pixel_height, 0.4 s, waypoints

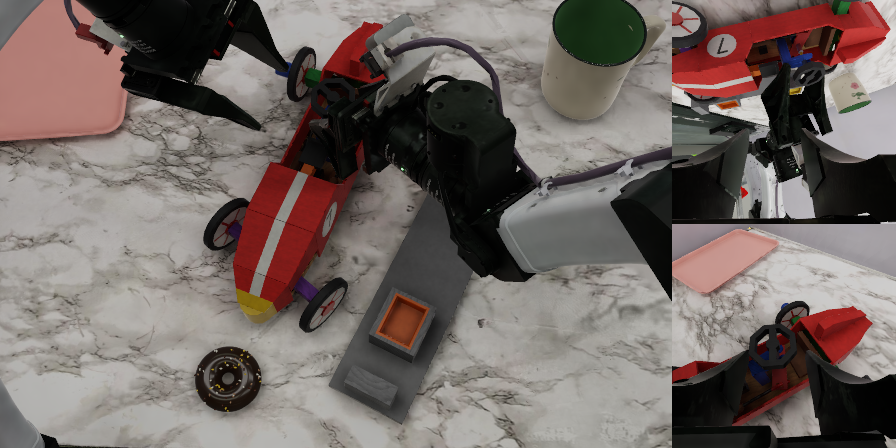R -23 600 409, -65 14 75, 76 5 65, 64. L -100 508 370, 41 91 4, 41 -22 88, 55. Camera 697, -5 91 41, 100 5 0

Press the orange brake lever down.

R366105138505500502500 L247074222505502496499
